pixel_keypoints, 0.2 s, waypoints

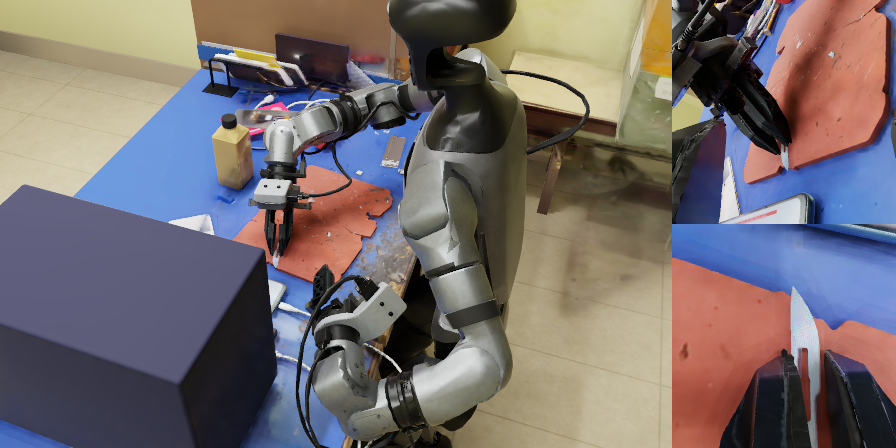R -94 40 1083, -6 100 1, -99 -7 9, 9. L 3 84 935, -1 -57 82, 58 66 47, 56. Camera 783, 0 -73 -68

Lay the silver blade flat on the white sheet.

R446411487449525488435523488 L503685500517615499487567501
